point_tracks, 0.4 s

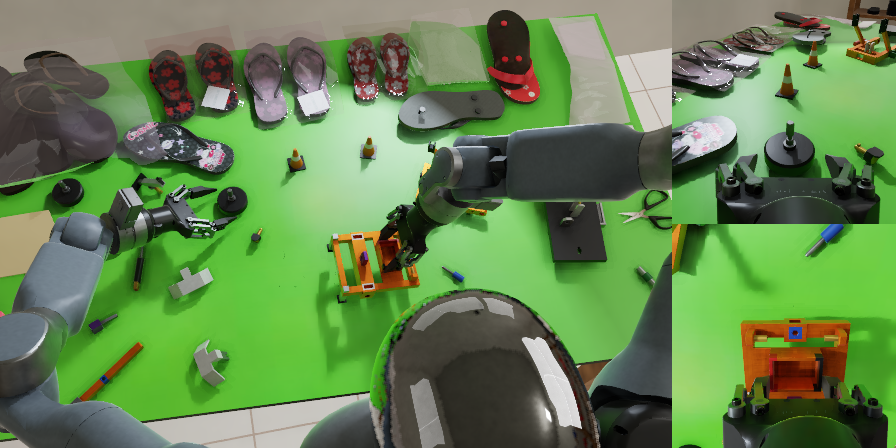R 87 57 1228, -40 47 78, 18 88 -44, 54. L -222 -39 1342, 71 -23 67, 58 73 -36, 76. Camera 1206, 0 -44 -90
0: (416.9, 224.3, 1.134)
1: (379.6, 237.5, 1.244)
2: (388.3, 274.2, 1.212)
10: (171.2, 217.6, 1.261)
11: (236.6, 222.0, 1.324)
12: (211.5, 187.2, 1.359)

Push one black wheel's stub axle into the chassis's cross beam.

0: (416.7, 224.2, 1.134)
1: (381.8, 247.3, 1.235)
2: (385.7, 263.8, 1.220)
10: (179.0, 215.9, 1.275)
11: (237.9, 212.7, 1.345)
12: (223.4, 192.8, 1.366)
